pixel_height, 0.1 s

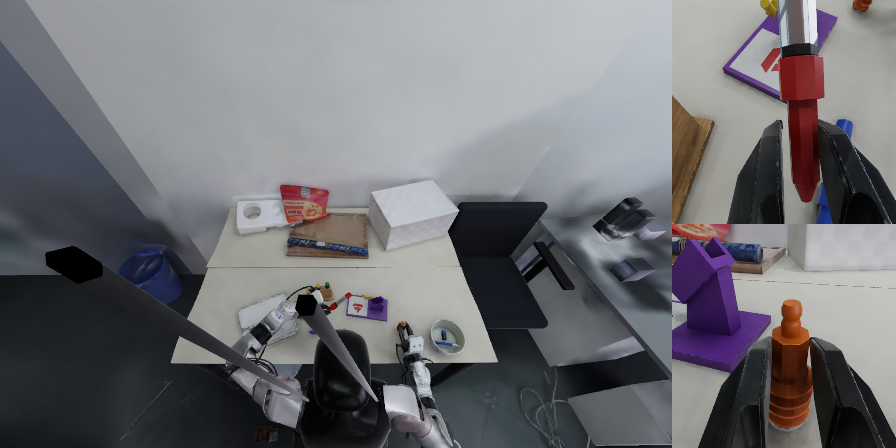R 253 971 345, -14 2 99, 99 1 14, 17. L -29 912 379, 80 55 25, 36 -10 -93, 14. Camera 1019, 0 75 66, 100 0 0

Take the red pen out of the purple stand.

R403326047500500500483 L328310107500500500486
